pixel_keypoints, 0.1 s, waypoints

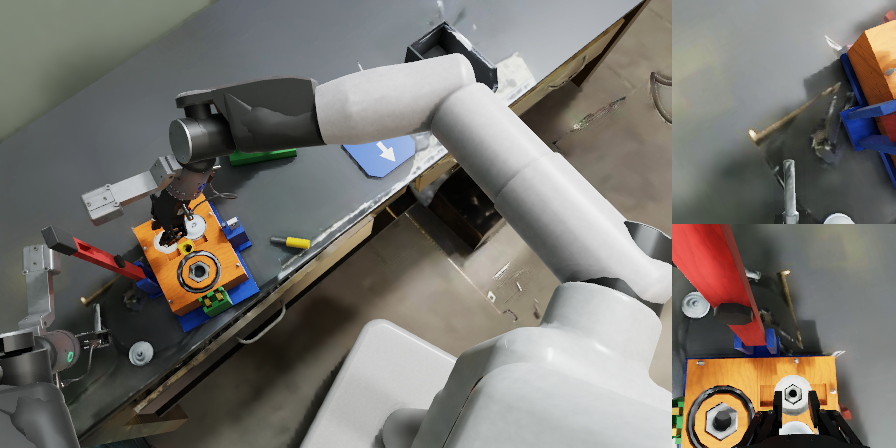R -299 14 904, -45 51 74, -47 -83 29, 24. L -405 193 894, -7 10 99, 98 -18 8, 15. Camera 965, 0 -32 -95

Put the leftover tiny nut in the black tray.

R373426478351499476345469477 L233736487263682485251682485
